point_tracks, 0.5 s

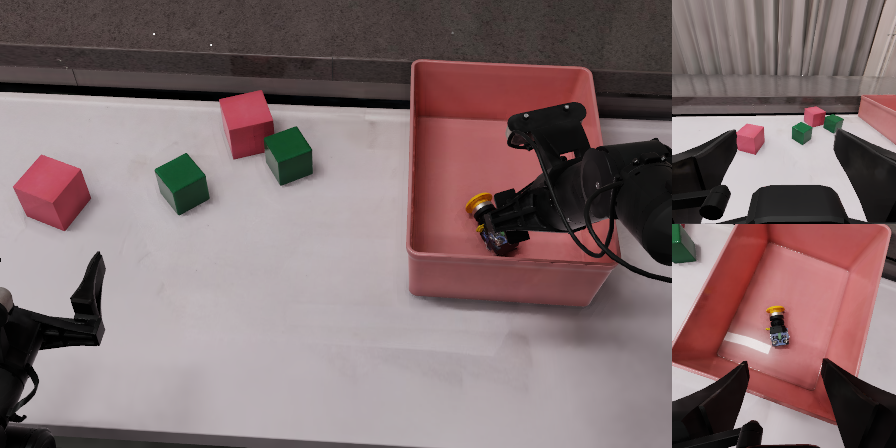R 220 -16 905, -9 11 99, 96 -26 12, 73. L -286 39 816, 11 -73 67, 99 9 -6, 100. Camera 856, 0 -60 -80
0: (582.6, 193.3, 0.786)
1: (499.5, 220.3, 0.899)
2: (579.6, 198.1, 0.910)
10: (-5.0, 368.5, 0.735)
11: (102.2, 269.5, 0.813)
12: (-17.9, 258.1, 0.820)

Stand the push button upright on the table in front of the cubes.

0: (525.9, 122.7, 0.874)
1: (467.5, 194.5, 0.971)
2: (536.9, 169.5, 0.990)
